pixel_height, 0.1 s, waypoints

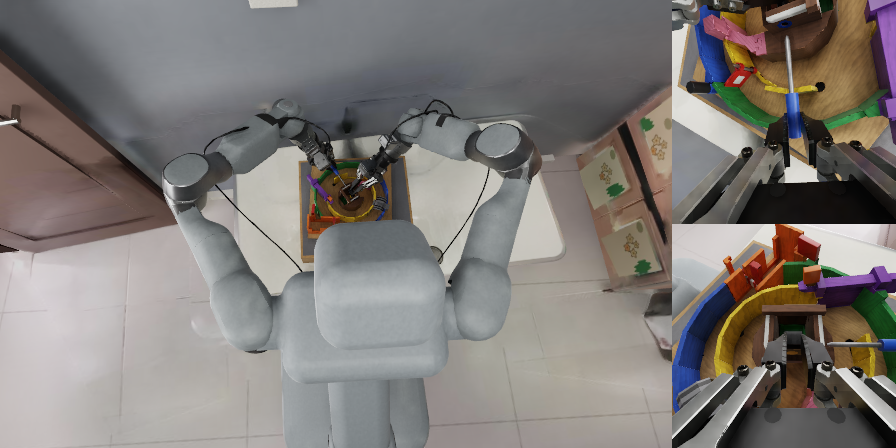R 52 1151 485, -59 71 -39, -54 0 84, 16. L -13 1161 578, 42 91 -4, -81 35 -48, 11. Camera 1316, 0 95 31, 100 0 0

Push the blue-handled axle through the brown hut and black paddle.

R353191165499501500484 L334170154500500500498
